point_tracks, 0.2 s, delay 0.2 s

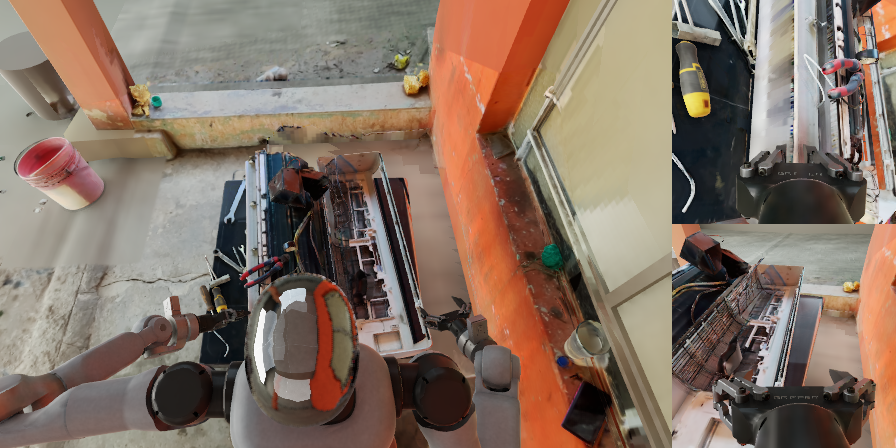R 292 226 1181, -25 -34 91, 95 -25 16, 102. L -281 280 1251, 64 -1 77, 67 -46 -58, 23. Camera 1331, 0 -54 -84
0: (456.5, 324.4, 1.072)
1: (416.2, 307.0, 1.171)
2: (454.2, 295.4, 1.191)
10: (211.6, 321.6, 1.160)
11: (249.4, 311.6, 1.239)
12: (241.9, 316.3, 1.264)

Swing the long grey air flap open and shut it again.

10: (206.0, 321.9, 1.147)
11: (244.5, 312.1, 1.227)
12: (236.8, 316.7, 1.251)
